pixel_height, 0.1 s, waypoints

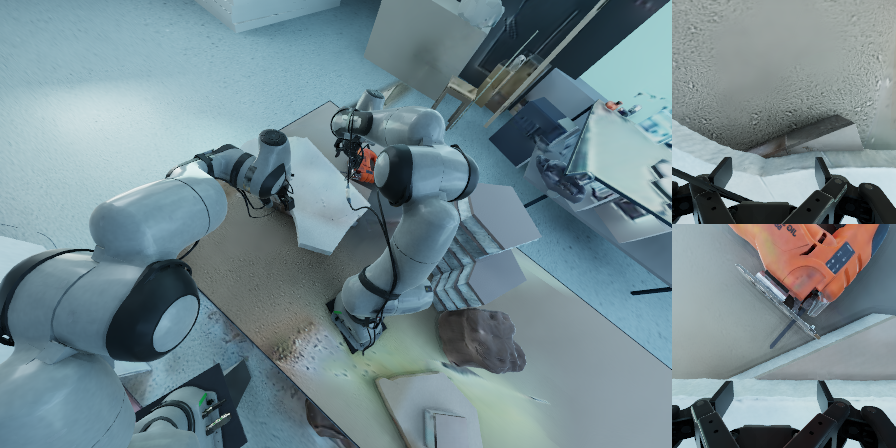R 235 789 722, -4 100 -4, 67 0 -74, 90. L -30 791 475, 6 100 6, -69 0 72, 89. Camera 919, 22 87 44, 97 -25 0

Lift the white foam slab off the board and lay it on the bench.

R341168099500499500500 L280205096500502500500
